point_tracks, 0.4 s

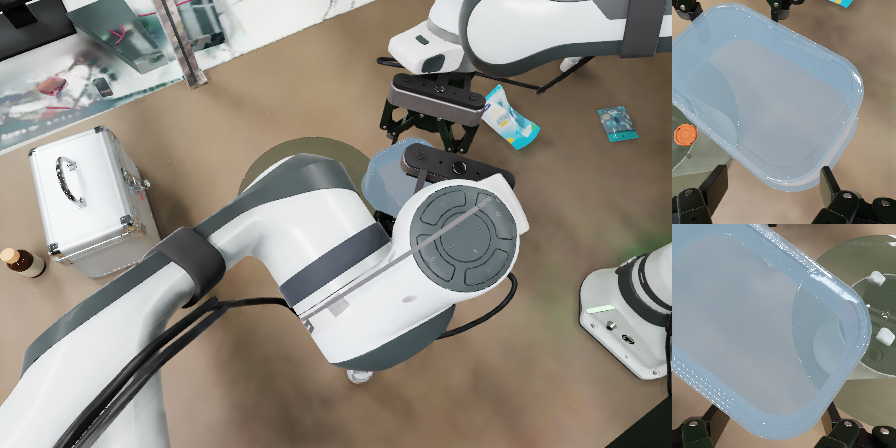R 133 -110 714, -14 67 73, -94 -32 12, 78. L 123 22 619, 12 4 99, 94 33 -13, 77. Camera 880, 1 -40 -92
0: (438.5, 93.2, 0.626)
1: (444.7, 166.6, 0.708)
2: (387.9, 148.6, 0.720)
10: (428.9, 238.7, 0.500)
11: (454.1, 250.6, 0.613)
12: (389.1, 228.2, 0.625)

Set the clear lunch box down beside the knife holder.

0: (486.5, 121.4, 0.638)
1: (487.9, 192.7, 0.715)
2: (430.7, 175.1, 0.728)
10: (467.0, 237.7, 0.545)
11: (484.2, 248.1, 0.658)
12: (422.4, 228.0, 0.671)
